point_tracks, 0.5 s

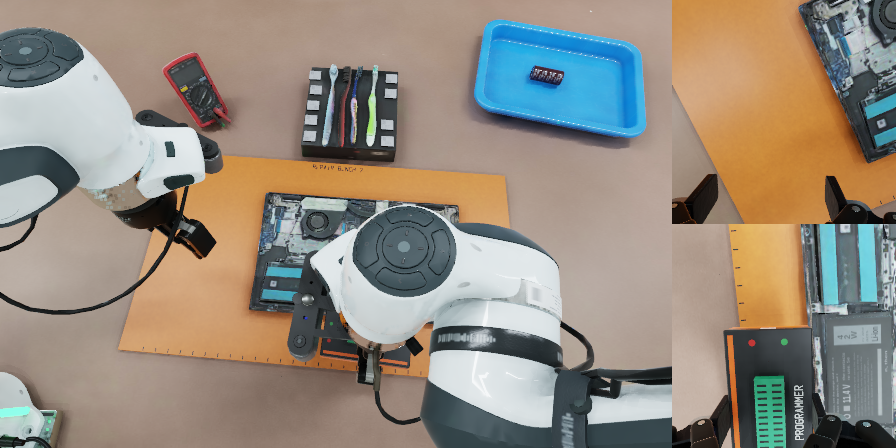R 48 164 619, 0 42 91, 14 -90 42, 67. L -235 24 644, 0 43 90, 87 44 -21, 87. Camera 709, 0 -43 -90
0: (376.7, 319.9, 0.511)
1: (365.8, 370.0, 0.601)
2: (372.3, 308.9, 0.638)
10: (146.6, 201.3, 0.536)
11: (207.7, 256.5, 0.632)
12: (150.2, 224.3, 0.655)

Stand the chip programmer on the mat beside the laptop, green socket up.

0: (357.7, 328.2, 0.558)
1: (353.5, 360.5, 0.657)
2: (355.3, 330.2, 0.676)
10: (147.9, 199.3, 0.534)
11: (209.1, 254.7, 0.631)
12: (151.3, 222.1, 0.653)
